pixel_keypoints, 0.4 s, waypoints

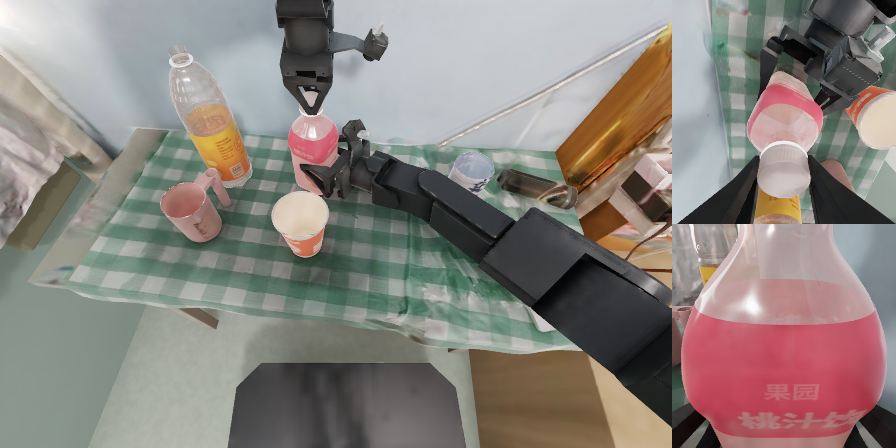R -38 -133 580, -85 -39 35, 52 -74 43, 75. L -38 -197 476, 0 49 87, -2 87 -49, 37. Base. Camera 521, 0 -50 -87

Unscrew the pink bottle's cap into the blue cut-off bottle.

R535426487472407501487380472 L468184483476316506476304469
